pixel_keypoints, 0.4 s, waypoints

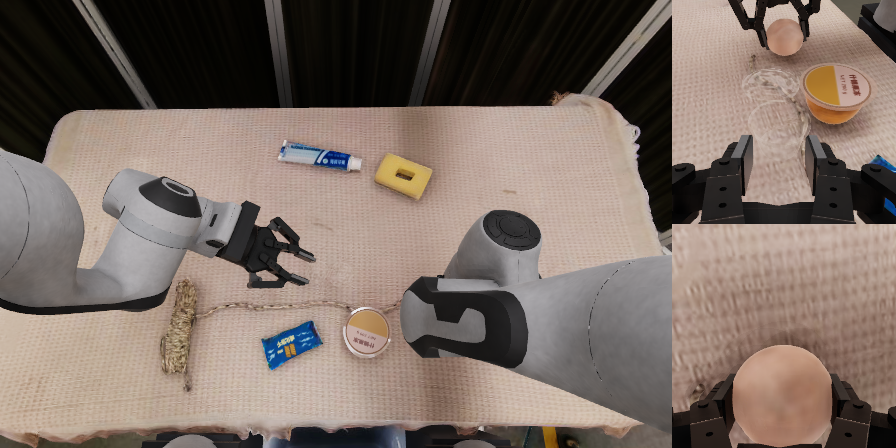R 207 181 778, -2 54 84, -15 83 -53, 53. L -62 80 744, 82 40 40, -27 90 -35, 33. Camera 828, -1 -37 -93

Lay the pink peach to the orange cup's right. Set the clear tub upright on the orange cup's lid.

R625605503607603513607683492 L418550486479584495481569480
